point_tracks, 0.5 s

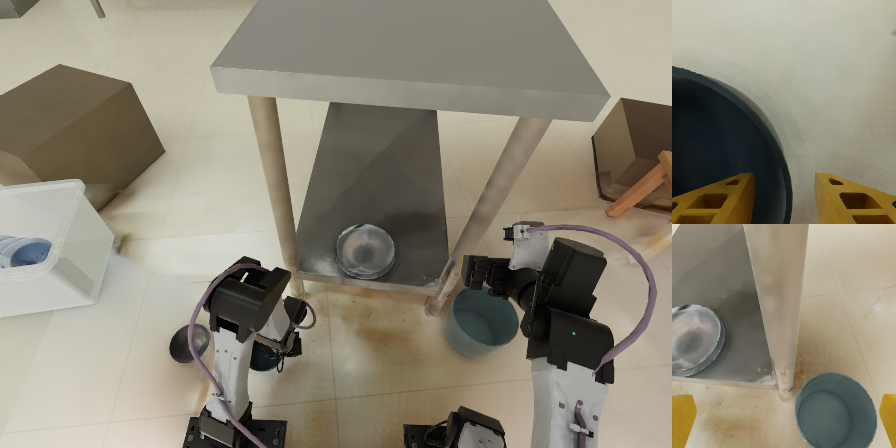R 307 71 638, 3 -30 95, 100 4 -2, 94. L -151 353 974, -10 43 90, 99 -4 13, 29. Camera 1036, 0 -62 -79
0: (532.6, 293.0, 0.523)
1: (468.6, 260.6, 0.639)
2: (529.7, 262.9, 0.637)
10: (281.5, 341.7, 0.867)
11: (291.9, 346.1, 0.977)
12: (274.6, 347.6, 0.971)

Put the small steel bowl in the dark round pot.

0: (532.6, 293.0, 0.523)
1: (468.6, 260.5, 0.639)
2: (529.7, 262.8, 0.637)
10: (264.9, 335.4, 0.806)
11: (275.7, 339.6, 0.919)
12: (256.8, 340.8, 0.910)
